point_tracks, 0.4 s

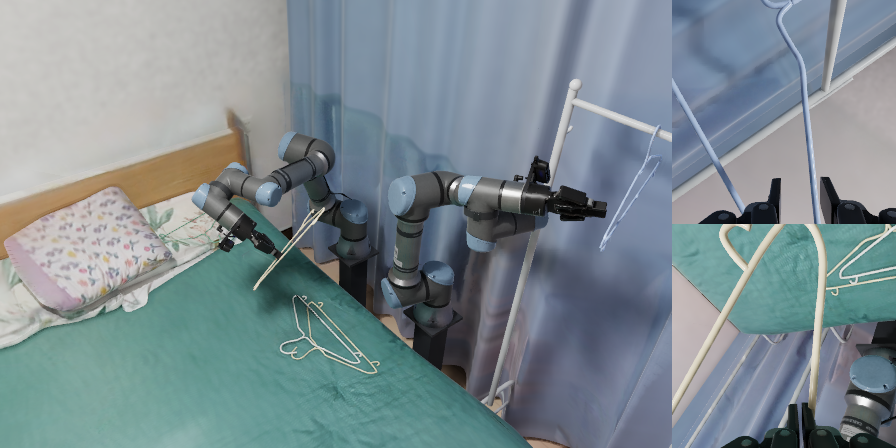R -182 100 1845, 78 62 12, -1 -17 99, 6. L 599 -33 1314, 87 17 -47, -37 -42 -83, 30. Camera 1598, 0 -81 -58
0: (248.9, 232.0, 1.831)
1: (278.5, 256.3, 1.832)
2: (279.2, 254.5, 1.857)
10: (545.7, 201.3, 1.370)
11: (600.6, 204.6, 1.293)
12: (600.4, 214.3, 1.334)

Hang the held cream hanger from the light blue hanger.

0: (247.0, 228.2, 1.830)
1: (276.7, 252.2, 1.830)
2: (277.7, 250.7, 1.850)
10: (545.6, 201.3, 1.370)
11: (600.6, 204.6, 1.293)
12: (600.3, 214.3, 1.334)
